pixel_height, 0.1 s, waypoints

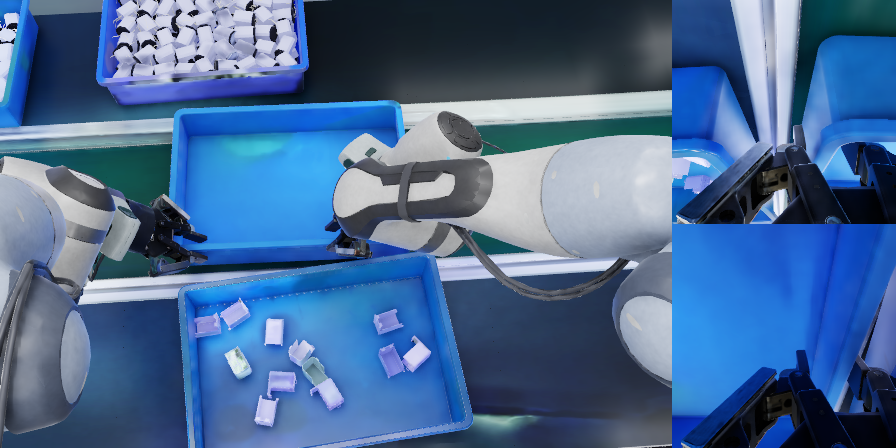R -4 1003 464, -46 89 -2, 7 1 -100, 34. L -229 1014 448, 62 78 7, -9 -1 100, 34. Camera 1081, 0 90 44, 100 0 0

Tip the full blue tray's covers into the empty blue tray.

R333228132499499499501 L195239120499502500501
